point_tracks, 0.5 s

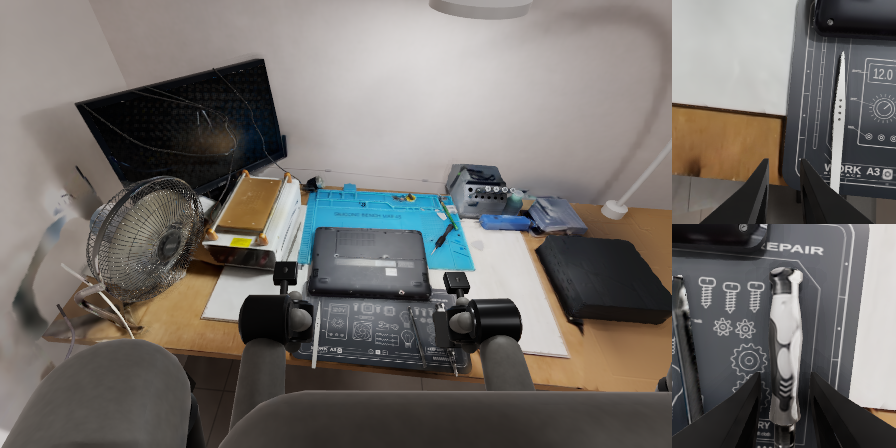R 239 230 709, 0 37 93, 100 -1 0, 31. L -92 201 664, -1 32 95, 100 1 1, 19. Base. Camera 690, 0 -70 -72
0: (468.6, 327.5, 0.597)
1: (435.7, 331.8, 0.709)
2: (459.6, 331.7, 0.709)
10: (280.7, 322.4, 0.550)
11: (299.7, 324.5, 0.664)
12: (279.9, 324.4, 0.663)
base: (0.000, 0.000, 0.000)

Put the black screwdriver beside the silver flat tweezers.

0: (499.4, 299.6, 0.582)
1: (465.4, 306.8, 0.697)
2: (491.2, 309.7, 0.691)
10: (280.8, 322.5, 0.550)
11: (299.8, 324.5, 0.664)
12: (279.7, 324.4, 0.663)
